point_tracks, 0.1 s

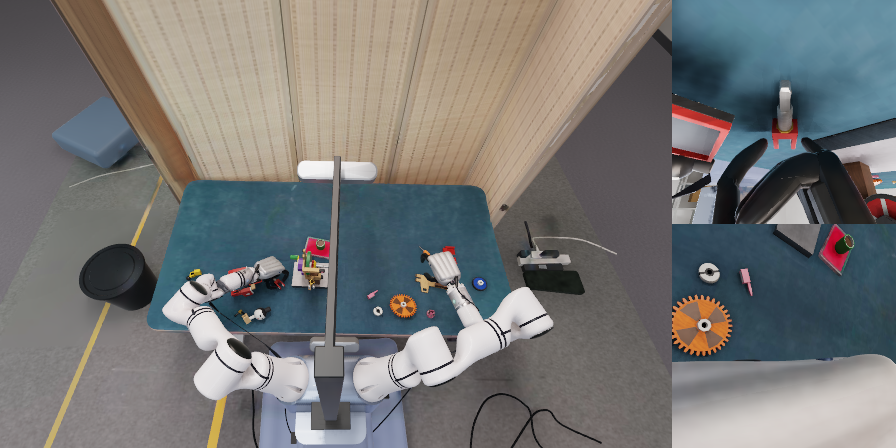R 309 153 1203, -58 19 79, -22 -97 7, 35, tips -26 93 124, -43 121 147, -35 73 84, -48 74 69, -61 80 56. L -226 238 1373, 46 80 39, 70 -59 40, 34, tips 28 90 117, 53 122 138, 44 73 82, 57 75 69, 70 80 55. Camera 1303, 1 -54 -84
0: (453.6, 264.7, 1.107)
1: (426.3, 275.5, 1.201)
2: (422.6, 260.2, 1.205)
3: (-0.026, 0.093, 0.124)
4: (-0.043, 0.121, 0.147)
5: (-0.035, 0.073, 0.084)
6: (-0.048, 0.074, 0.069)
7: (-0.061, 0.080, 0.056)
10: (263.1, 260.9, 1.326)
11: (284.5, 279.3, 1.384)
12: (274.1, 288.3, 1.362)
13: (0.028, 0.090, 0.117)
14: (0.053, 0.122, 0.138)
15: (0.044, 0.073, 0.082)
16: (0.057, 0.075, 0.069)
17: (0.070, 0.080, 0.055)

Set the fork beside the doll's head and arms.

0: (453.6, 264.6, 1.107)
1: (426.5, 276.3, 1.201)
2: (422.4, 259.5, 1.205)
3: (-0.025, 0.094, 0.124)
4: (-0.043, 0.120, 0.147)
10: (263.8, 262.2, 1.328)
11: (285.8, 279.9, 1.386)
12: (274.4, 289.9, 1.362)
